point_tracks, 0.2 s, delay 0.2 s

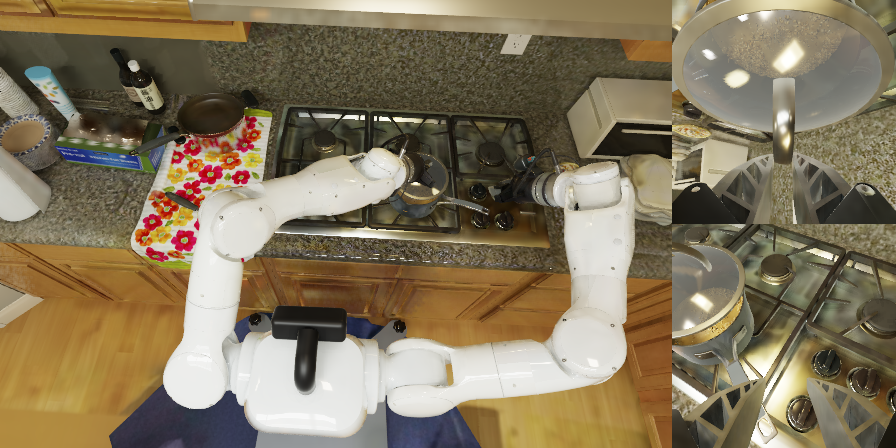R 431 -101 1039, -29 -13 95, 89 -40 22, 29. L 245 -166 1072, 53 -19 83, -71 -64 31, 12. Camera 1087, 1 -46 -89
0: (531.5, 188.1, 0.925)
1: (489.7, 189.6, 1.033)
2: (504.2, 182.8, 1.044)
10: (408.4, 167.0, 0.973)
11: (420.3, 160.7, 1.077)
12: (429.4, 167.6, 1.067)

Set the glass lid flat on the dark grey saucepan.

0: (531.6, 188.0, 0.925)
1: (489.6, 189.7, 1.033)
2: (504.5, 182.7, 1.044)
10: (408.5, 168.7, 0.977)
11: (422.3, 163.6, 1.078)
12: (427.9, 167.8, 1.072)
